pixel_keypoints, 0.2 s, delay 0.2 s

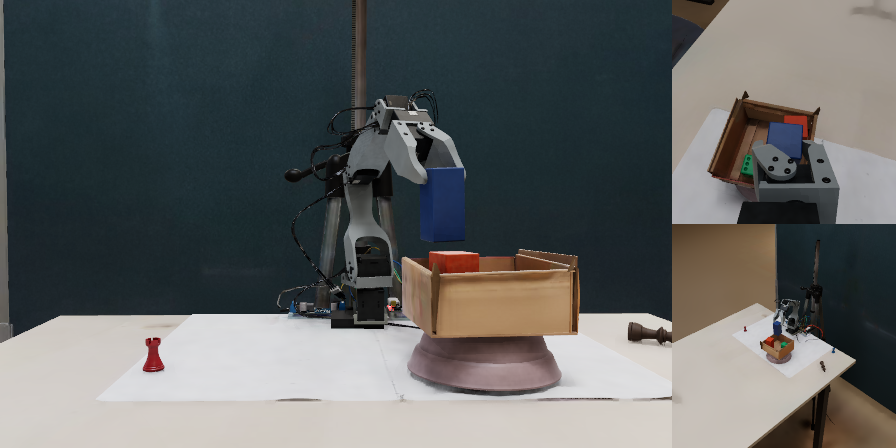R 85 -43 497, 25 66 -71, -95 1 -32, 29. Camera 141, 0 -100 -5

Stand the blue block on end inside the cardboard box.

R552375511607486497587485515
